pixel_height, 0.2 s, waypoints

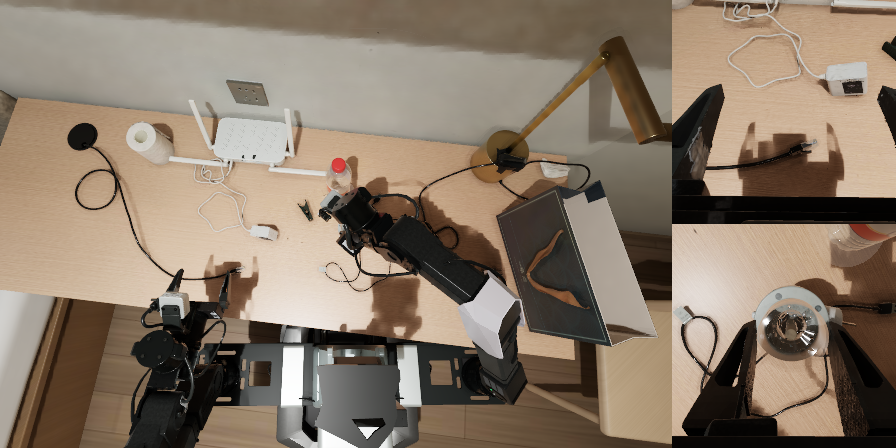R 31 727 157, -29 91 31, 63 -7 77, 41. L -276 684 41, 4 37 93, 100 0 -4, 94. Camera 865, 0 98 22, 100 0 0

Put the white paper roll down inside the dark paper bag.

R358225161505498500459 L205269170495498500500
